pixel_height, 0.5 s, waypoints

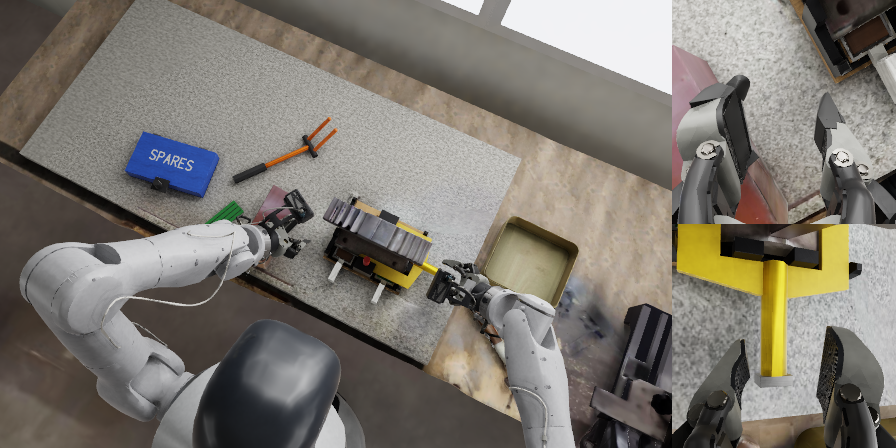R 251 1189 246, -52 66 55, 41 -37 83, 45. L -86 1159 332, 53 77 35, 56 -1 -83, 38. Camera 1262, 0 96 29, 100 0 0

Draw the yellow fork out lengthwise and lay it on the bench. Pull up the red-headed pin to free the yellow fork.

R444273073500500500499 L357263102501507500501
